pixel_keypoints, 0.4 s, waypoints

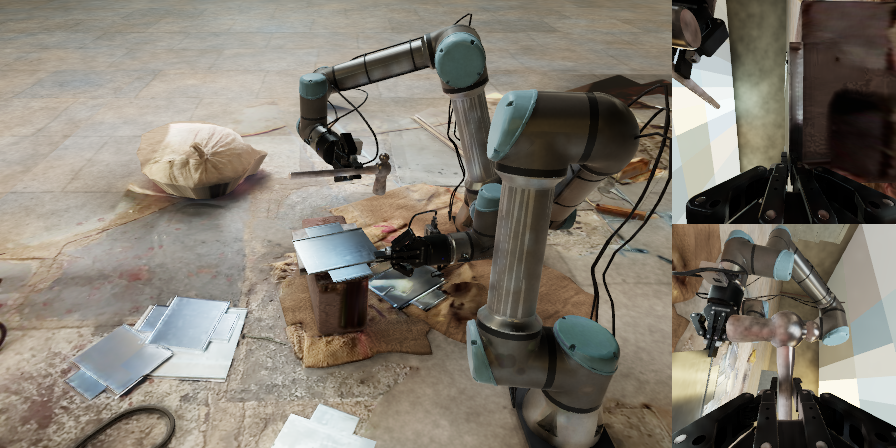R 48 -129 1268, 41 48 -78, 12 -87 -48, 22. L 104 78 1254, -98 11 -15, 1 86 52, 5. Camera 908, 0 -85 -53

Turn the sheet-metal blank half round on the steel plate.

R500393500519426496520415504 L592537478542546483542537486
